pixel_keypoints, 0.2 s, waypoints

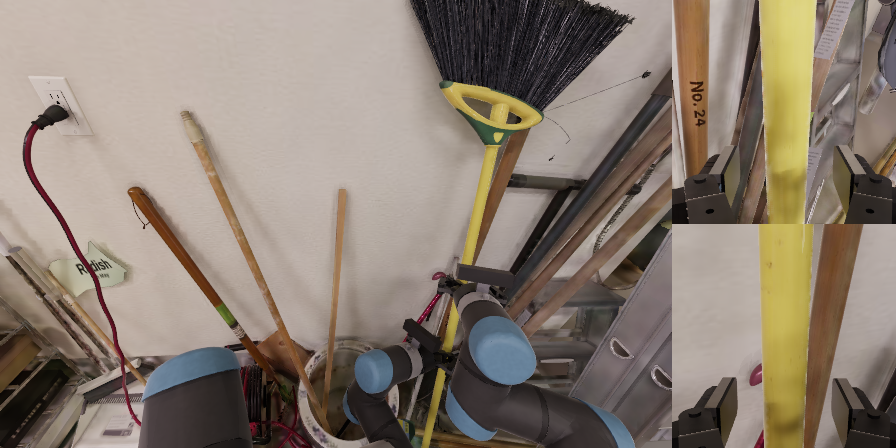R 318 143 611, 30 -13 94, 95 13 -29, 50. L 304 344 684, 81 11 58, 53 29 -80, 50. Camera 1287, 4 -83 -56

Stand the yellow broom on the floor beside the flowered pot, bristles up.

R640617478605582491651594474 L580697488624705467590666509
